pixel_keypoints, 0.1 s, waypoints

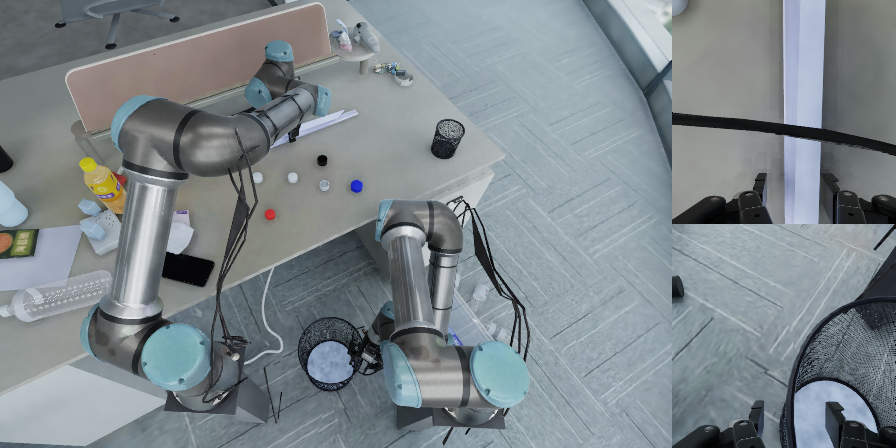R 81 518 1382, -34 78 53, -86 -49 17, 53. L -159 -304 1286, -1 53 85, -48 -75 45, 47. Camera 1708, 2 -53 -85

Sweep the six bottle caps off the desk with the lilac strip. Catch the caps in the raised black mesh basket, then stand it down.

R535682500526715502519707497 L450324500451363493455370507
